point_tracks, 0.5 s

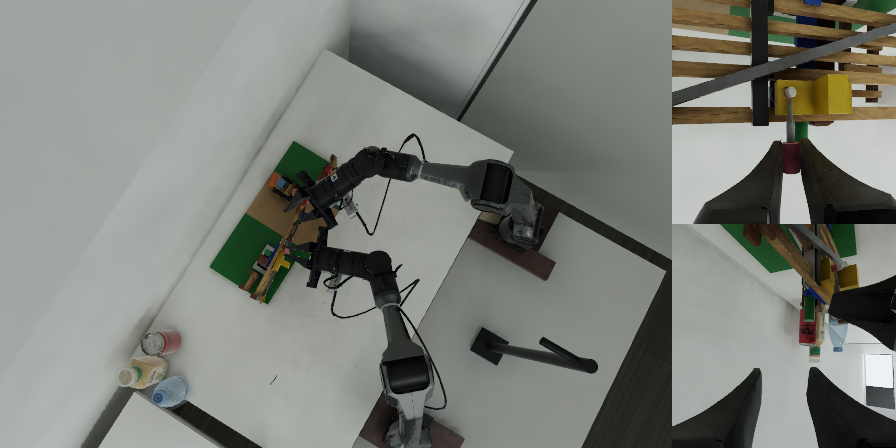R -95 -20 1234, -75 52 40, 53 84 -11, 30. L -108 67 1298, -92 -15 36, -21 97 -15, 11. Camera 1440, 0 -17 -99
0: (333.8, 186.0, 1.186)
1: (288.3, 205.8, 1.237)
2: (299.7, 224.4, 1.231)
10: (337.1, 260.8, 1.254)
11: (289.2, 258.5, 1.295)
12: (292.1, 245.8, 1.300)

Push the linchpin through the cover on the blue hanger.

0: (333.7, 186.0, 1.186)
1: (288.3, 205.8, 1.237)
2: (299.7, 224.4, 1.231)
10: (337.0, 260.5, 1.258)
11: (289.7, 255.7, 1.300)
12: (291.6, 247.6, 1.303)
